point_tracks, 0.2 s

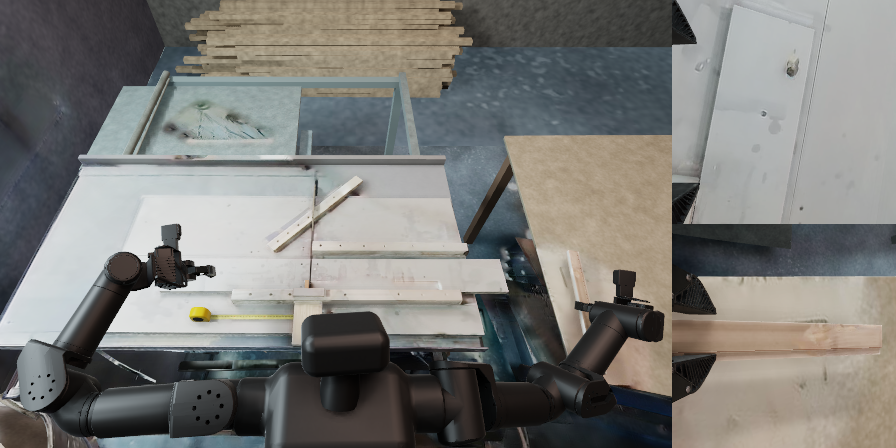R 816 269 1193, 9 9 99, 99 14 -10, 36. L -437 165 1130, -7 25 97, 98 -16 11, 108. Camera 1191, 0 -56 -83
0: (610.6, 312.1, 1.074)
1: (577.3, 305.1, 1.196)
2: (595.5, 307.9, 1.190)
10: (180.9, 272.8, 1.014)
11: (215.3, 273.8, 1.137)
12: (172.9, 281.2, 1.123)

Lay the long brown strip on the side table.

0: (605.5, 314.6, 1.091)
1: (579.8, 308.1, 1.211)
2: (586.2, 309.3, 1.209)
